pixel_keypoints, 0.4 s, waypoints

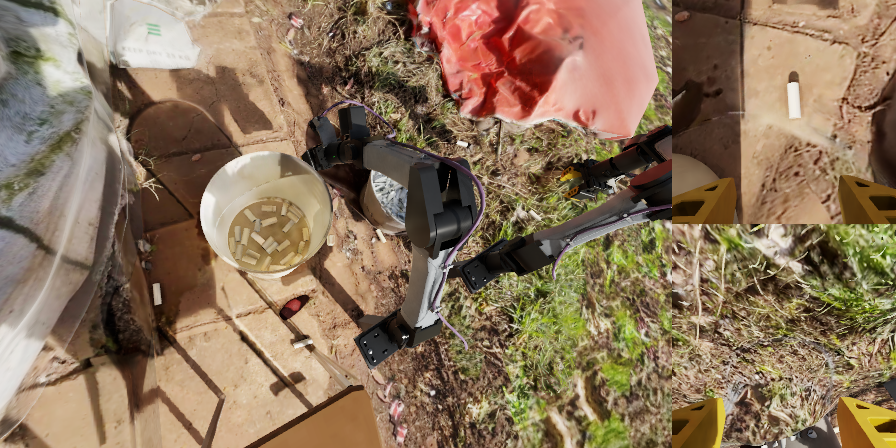R 749 -121 867, -28 32 90, -10 93 -36, 53. L -69 -200 780, -70 -12 71, 66 -51 56, 48. Camera 930, 24 -27 -93

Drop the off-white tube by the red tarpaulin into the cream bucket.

R766447608729459595724477600 L495417633473403599460426607
